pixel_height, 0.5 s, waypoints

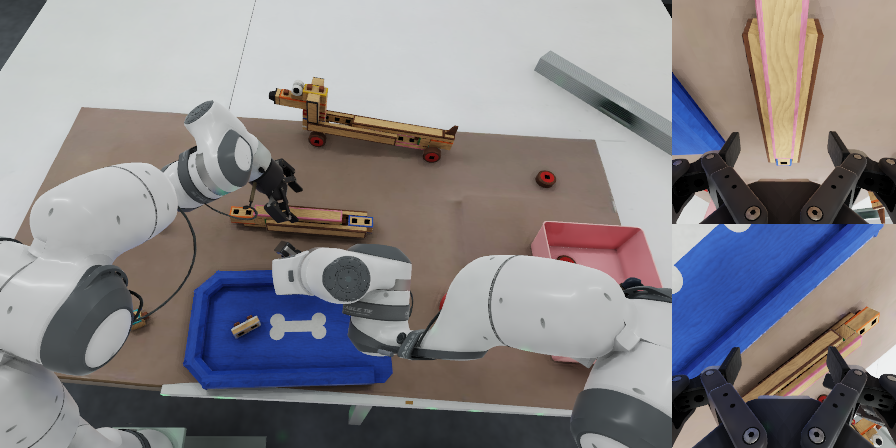R -63 877 411, -27 85 45, -76 -47 44, 87. L -76 882 575, 50 87 -5, 7 1 100, 87. Camera 975, 2 86 51, 100 -2 0

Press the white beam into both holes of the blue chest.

R277303102548455472501 L298206095500500500501
